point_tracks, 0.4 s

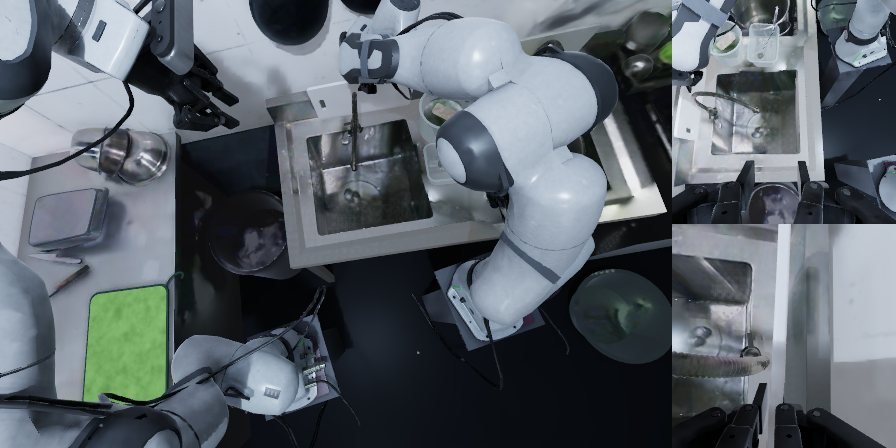R 79 -427 1001, -18 9 98, -16 -99 6, 10. L -171 -182 523, 50 18 85, 11 96 -27, 40. Camera 1024, -12 -26 -96
0: (372.8, 63.1, 0.883)
1: (362.4, 90.1, 1.000)
2: (360.8, 80.6, 1.002)
10: (158.1, 66.6, 0.421)
11: (230.3, 127.1, 0.515)
12: (229.3, 95.0, 0.531)

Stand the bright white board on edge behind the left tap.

0: (371.5, 63.8, 0.894)
1: (360.5, 88.7, 1.011)
2: (359.5, 82.5, 1.012)
10: (158.0, 66.7, 0.421)
11: (230.3, 127.2, 0.515)
12: (229.3, 94.9, 0.531)
